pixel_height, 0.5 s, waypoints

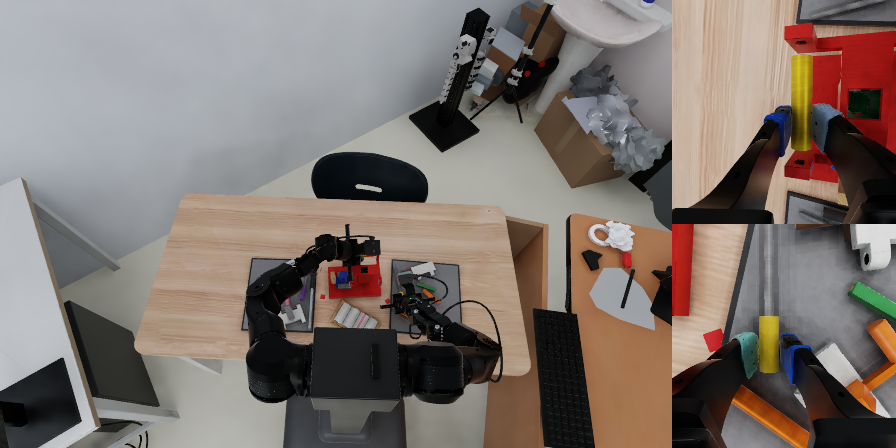R 188 1224 389, -8 87 49, 99 1 16, 12. L 54 1114 489, 49 84 25, 5 26 -97, 13. Camera 1246, -2 88 47, 100 2 0

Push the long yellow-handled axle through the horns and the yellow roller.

R405293062501500499488 L360255133500500500487
